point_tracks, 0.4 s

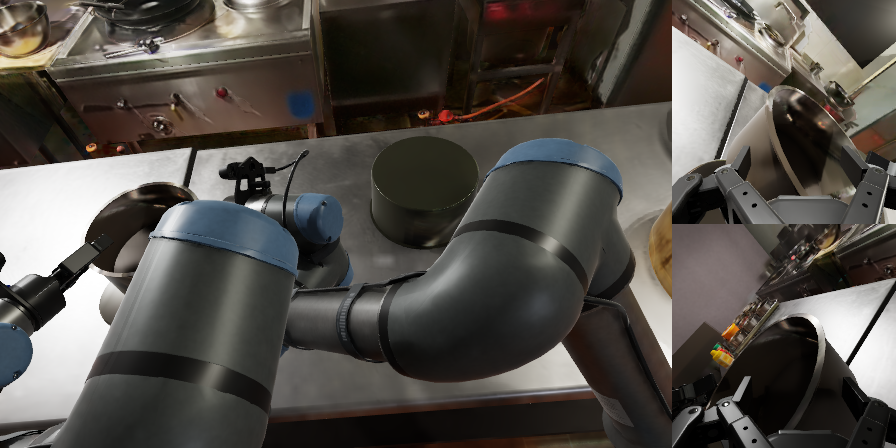R -281 -16 803, -86 -3 51, 51 -11 85, 88. L -424 44 767, 30 -54 79, 68 -45 -57, 88. Camera 827, -10 -62 -78
0: (233.8, 216.7, 0.741)
1: (162.2, 218.2, 0.757)
2: (208.6, 212.9, 0.849)
10: (44.1, 293.1, 0.673)
11: (111.5, 235.6, 0.737)
12: (89.5, 260.8, 0.798)

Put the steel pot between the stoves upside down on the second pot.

0: (240.2, 214.2, 0.739)
1: (168.6, 213.8, 0.756)
2: (214.8, 209.5, 0.847)
10: (54.6, 284.3, 0.682)
11: (122.1, 229.4, 0.743)
12: (100.1, 253.8, 0.807)
